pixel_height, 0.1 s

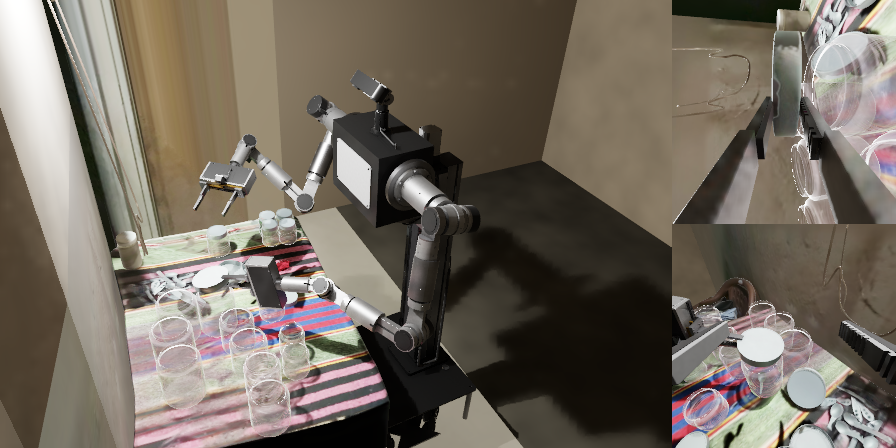R -387 993 1530, -31 31 -90, -95 0 32, 92. L -325 1138 1362, -92 21 32, 20 98 -6, 21. Base. Head 0 52. Camera 1335, 0 56 83, 100 0 0

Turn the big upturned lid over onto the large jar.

R210210342500500500501 L227281197500500500488
